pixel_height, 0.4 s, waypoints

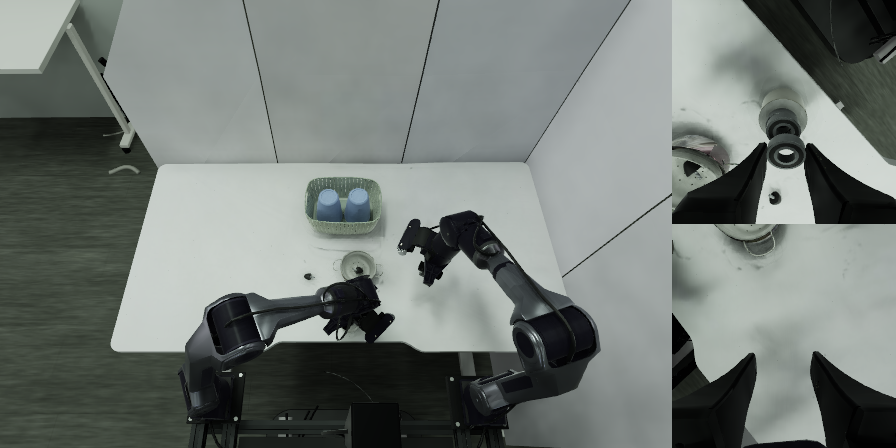R 212 874 364, -9 99 6, 43 -1 90, 45. L 16 940 265, -12 99 11, -72 -1 -69, 31. Camera 1015, -1 88 48, 100 1 0

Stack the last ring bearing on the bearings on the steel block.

R428265141500499500501 L349317066500499498469
